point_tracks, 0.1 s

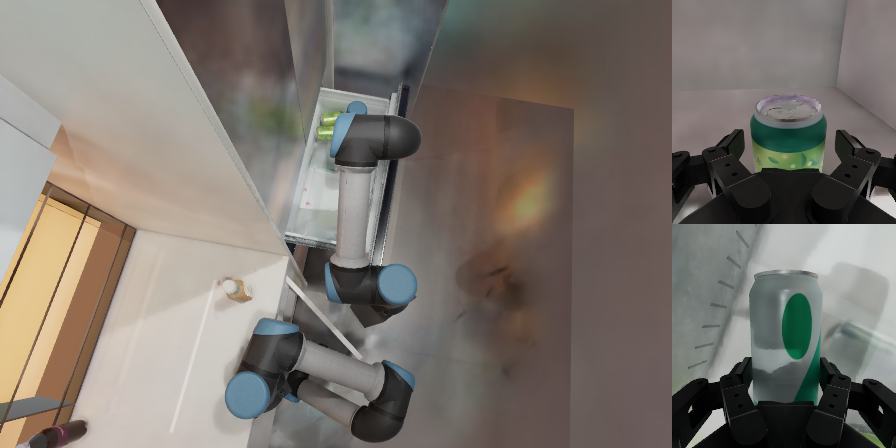R 74 -311 1633, -1 37 93, -98 19 -9, 60. L -327 473 1587, -95 -20 24, 26 -92 28, 85. Camera 2083, 0 -29 -96
0: (354.5, 136.9, 1.521)
1: (361.8, 151.5, 1.636)
2: (343.9, 154.6, 1.629)
10: (285.2, 342.8, 1.559)
11: (263.2, 322.8, 1.602)
12: (255.3, 347.6, 1.572)

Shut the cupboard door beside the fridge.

0: (354.0, 137.2, 1.483)
1: (356.6, 154.9, 1.593)
2: (347.4, 156.2, 1.588)
10: (299.0, 348.7, 1.542)
11: (276.9, 327.8, 1.586)
12: (268.6, 352.8, 1.557)
